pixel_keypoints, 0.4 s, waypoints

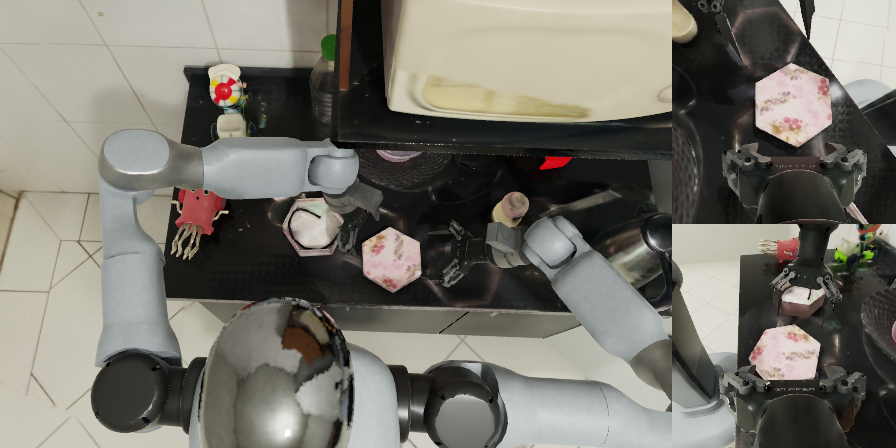R 196 69 1177, -69 10 71, 20 -92 33, 101. L 73 34 1233, 28 48 83, -52 80 -28, 101. Camera 1217, 1 -34 -94

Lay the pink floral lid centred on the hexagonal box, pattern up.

R634530538591586532589508535 L500519496523583490528505496
